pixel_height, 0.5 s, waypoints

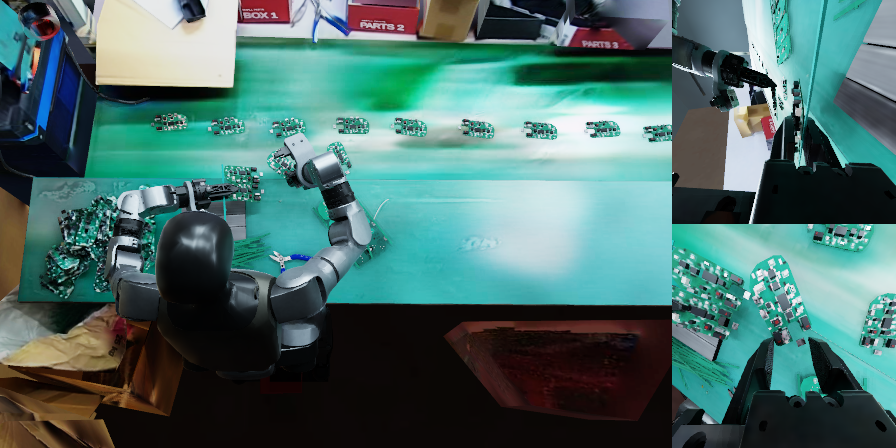R -93 1298 520, -37 90 25, 84 21 50, 37. L -233 1292 483, 89 37 27, -36 93 -9, 7. Camera 1360, 0 95 30, 100 0 0

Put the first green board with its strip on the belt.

R297169029502543482463 L234192069500500499493
